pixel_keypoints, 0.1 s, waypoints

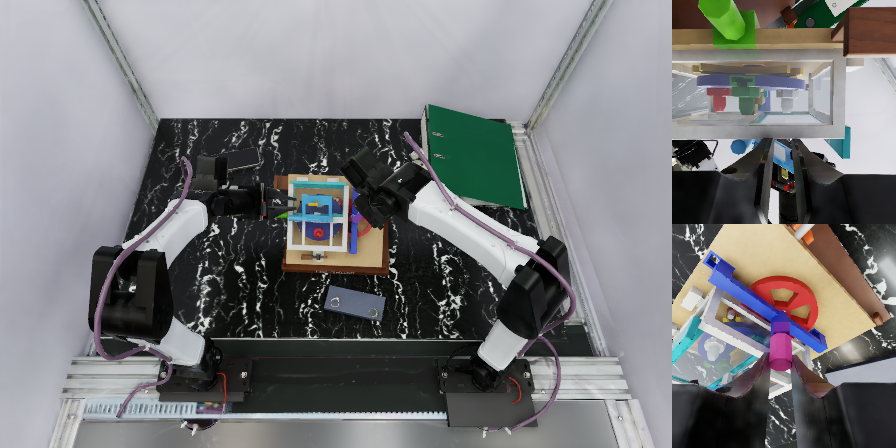R 69 -31 904, 5 -7 100, 68 73 2, 16. L -107 -47 944, 73 -3 68, 3 -100 -7, 16. Camera 968, -1 -51 -86

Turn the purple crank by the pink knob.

R535486499529473499534491500 L407468500454456500453483501
